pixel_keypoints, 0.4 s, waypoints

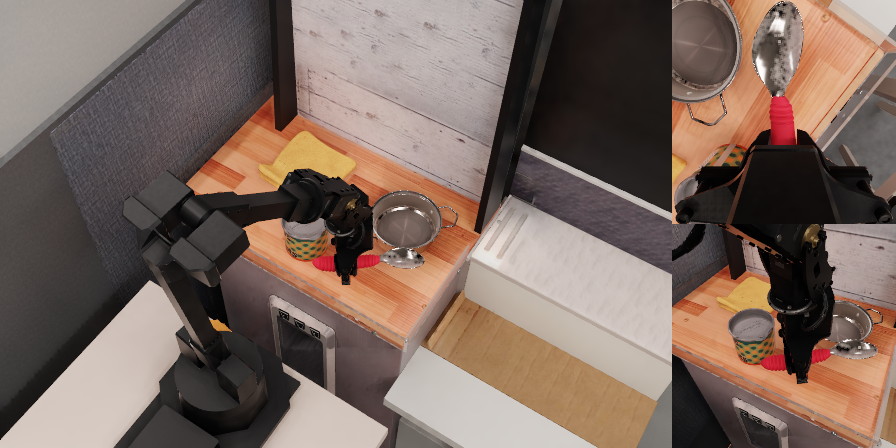R 14 48 1101, 5 53 84, -1 85 -53, 21. Camera 980, 0 -58 -81

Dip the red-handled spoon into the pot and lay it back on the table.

R504488524506556515506575525
